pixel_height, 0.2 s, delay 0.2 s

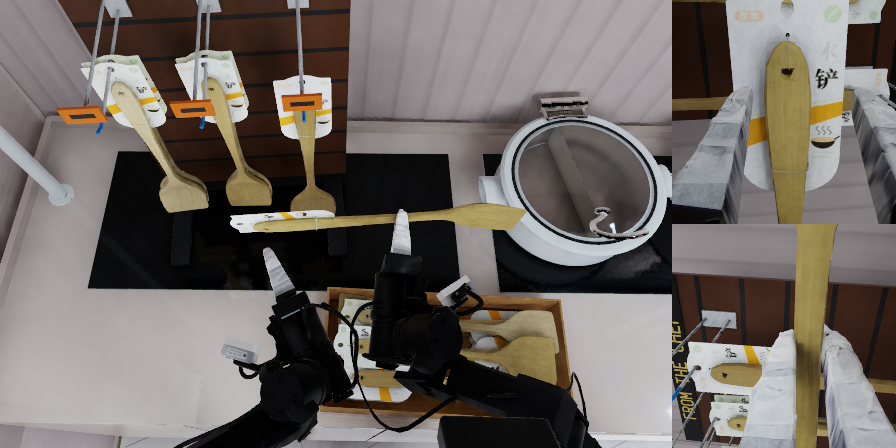R 96 654 305, 14 -9 99, 0 100 9, 15. L -90 655 243, -44 -9 89, 1 -100 -10, 49. Camera 1042, 0 91 42, 100 0 0

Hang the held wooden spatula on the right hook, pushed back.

R403222387500500500485 L267252383501498499501
